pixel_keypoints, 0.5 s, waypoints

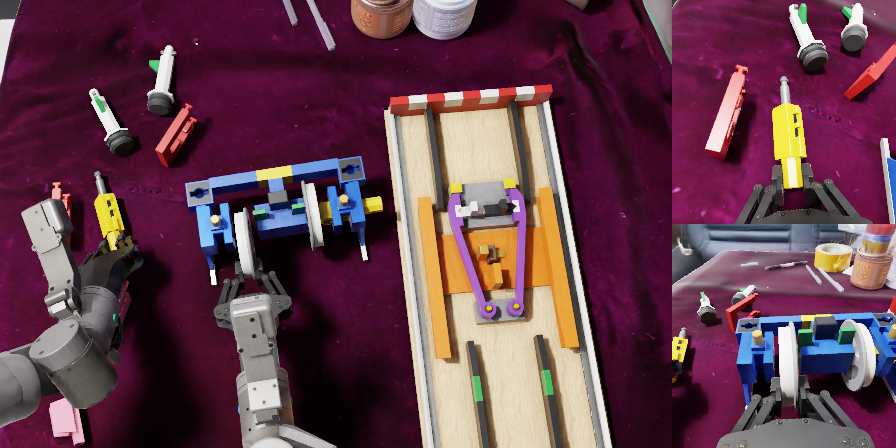R -104 54 1060, -15 -82 55, 99 -16 4, 15. L -285 27 1140, -5 -48 88, 91 -38 -15, 18. Camera 1113, 0 -32 -95

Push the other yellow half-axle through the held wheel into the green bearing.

R426666534407539531423535531 L254607480284520481269525478
